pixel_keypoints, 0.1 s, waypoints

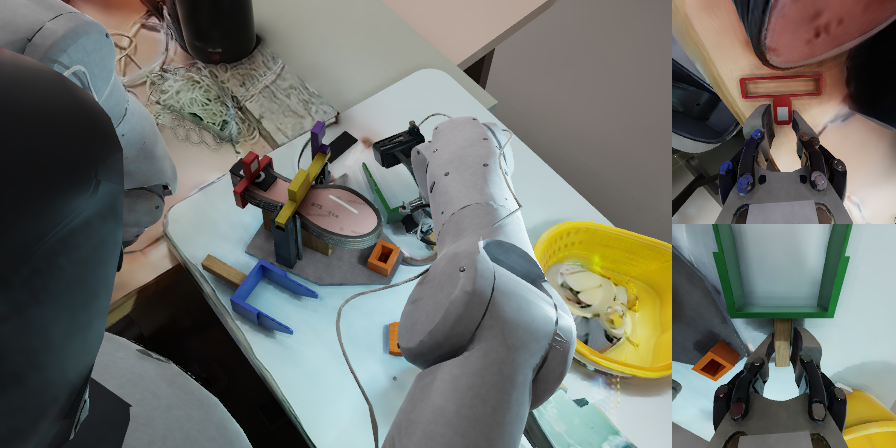R 135 4 1089, -5 29 96, 91 -38 16, 21. L -371 85 1098, -48 56 68, -22 -82 52, 24. Camera 986, 0 -54 -84

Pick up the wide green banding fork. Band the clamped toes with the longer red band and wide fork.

R605464500585508502598500498 L273519500251576494252594506
